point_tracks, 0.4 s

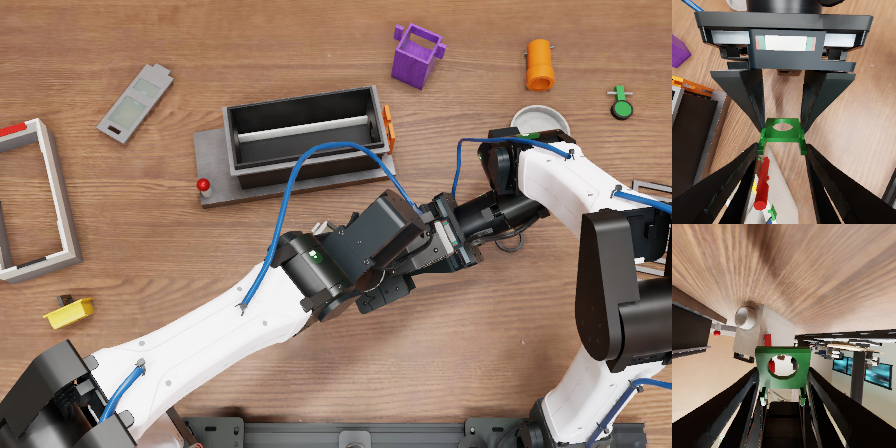R 95 43 833, -83 43 34, 41 90 -15, 49. L 70 48 798, 38 -1 92, 41 90 -16, 48. Camera 895, 1 -31 -95
0: (486.1, 216.8, 0.792)
1: (395.1, 232.5, 0.838)
2: (416.4, 278.0, 0.828)
10: (357.4, 267.9, 0.688)
11: (400.6, 284.3, 0.793)
12: (378.6, 237.4, 0.804)

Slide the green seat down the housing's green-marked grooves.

0: (485.9, 216.8, 0.792)
1: (400.7, 245.0, 0.835)
2: (410.3, 265.4, 0.831)
10: (357.4, 267.9, 0.688)
11: (393.2, 268.7, 0.797)
12: (385.8, 252.8, 0.800)
